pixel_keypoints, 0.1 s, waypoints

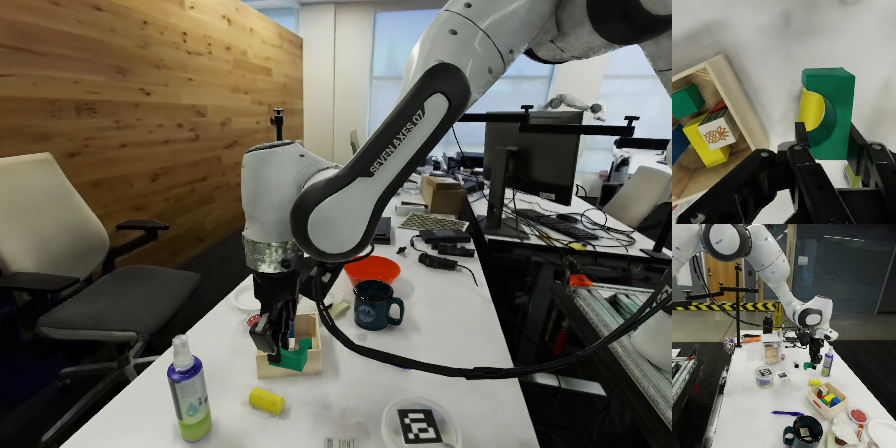R -98 216 560, -3 94 34, -27 32 -91, 31. Camera 523, 1 -94 -33

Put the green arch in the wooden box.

R431555703434629662434637717
